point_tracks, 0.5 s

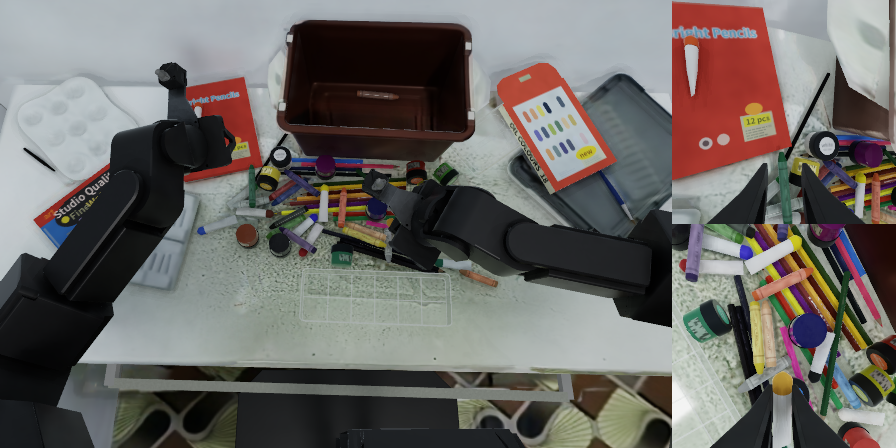R 91 3 688, -32 2 95, 51 -84 20, 12. L -168 -122 707, 28 -22 93, 94 -12 -31, 22. Camera 731, 1 -33 -94
0: (443.0, 223.7, 0.575)
1: (393.4, 235.1, 0.685)
2: (404.1, 216.5, 0.691)
10: (175.2, 148.3, 0.595)
11: (235.7, 140.1, 0.700)
12: (211.1, 145.2, 0.713)

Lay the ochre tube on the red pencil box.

0: (420.9, 192.7, 0.569)
1: (363.8, 207.6, 0.671)
2: (376.9, 196.5, 0.682)
10: (189.9, 180.9, 0.579)
11: (261.0, 159.9, 0.669)
12: (238.0, 166.3, 0.692)
